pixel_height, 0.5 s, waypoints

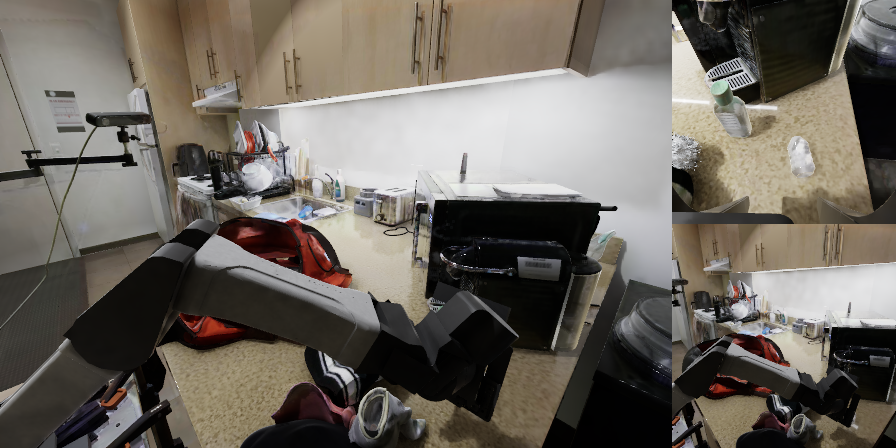R 187 398 345, 56 53 63, 74 3 -67, 65. Camera 471, -1 33 94, 100 3 0

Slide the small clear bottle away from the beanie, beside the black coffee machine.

R458377087499499498501
